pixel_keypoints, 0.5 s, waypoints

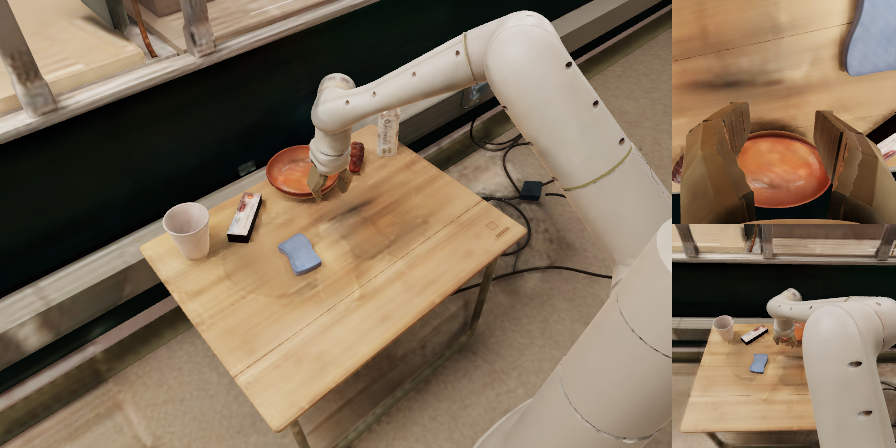R -19 -82 1220, -7 59 80, -87 36 -34, 102. Camera 952, 0 -69 -73

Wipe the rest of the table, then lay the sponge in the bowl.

R459467467486505465438538459
